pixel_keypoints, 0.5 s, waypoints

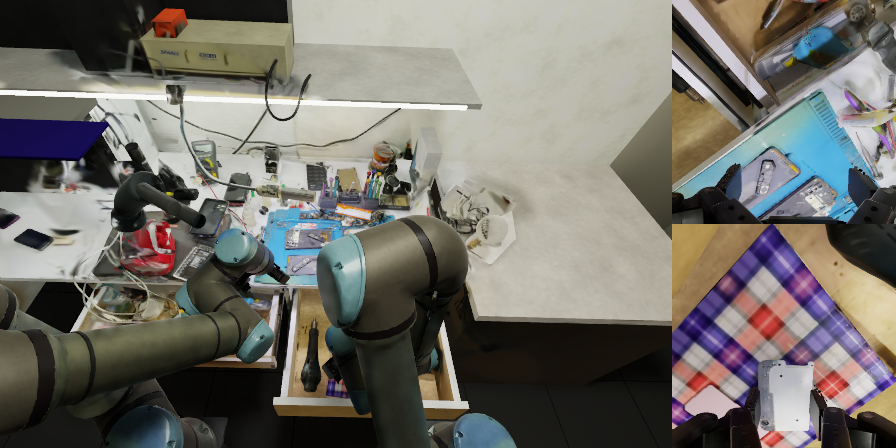R 67 422 1010, 17 52 84, -62 -60 50, 42. L -189 123 949, 4 25 97, -79 -59 18, 87. Camera 920, 3 -65 -76

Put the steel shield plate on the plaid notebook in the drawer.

R517696514529722508513690517 L453523616453533603473564575
